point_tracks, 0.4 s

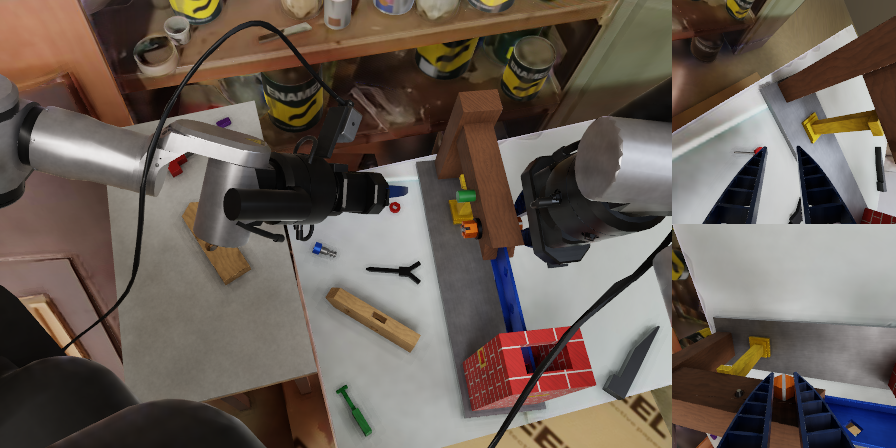R 234 0 705, -6 16 99, 10 98 -15, 19. L 84 -47 809, 73 -2 68, 68 6 -73, 30. Camera 775, 0 -41 -91
0: (561.2, 206.6, 0.587)
1: (515.4, 209.3, 0.708)
2: (519.9, 239.1, 0.702)
10: (332.8, 191.0, 0.727)
11: (405.7, 192.6, 0.791)
12: (380.4, 192.2, 0.827)

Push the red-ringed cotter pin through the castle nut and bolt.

0: (561.2, 206.6, 0.587)
1: (516.5, 216.5, 0.707)
2: (518.8, 231.8, 0.704)
10: (360.4, 180.2, 0.703)
11: (413.5, 185.3, 0.795)
12: (383.2, 196.0, 0.819)
